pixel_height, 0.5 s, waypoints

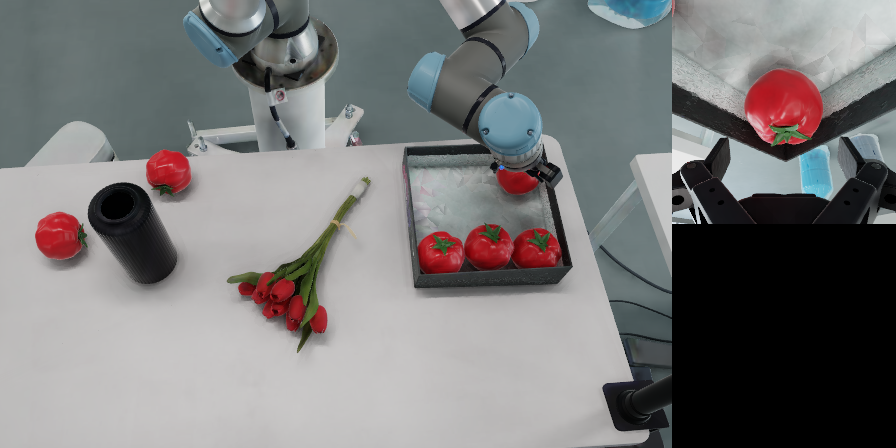R 335 872 596, 35 86 38, -73 -1 69, 88. Camera 973, 1 88 47, 100 -1 0

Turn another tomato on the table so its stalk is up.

R465223120476512505500
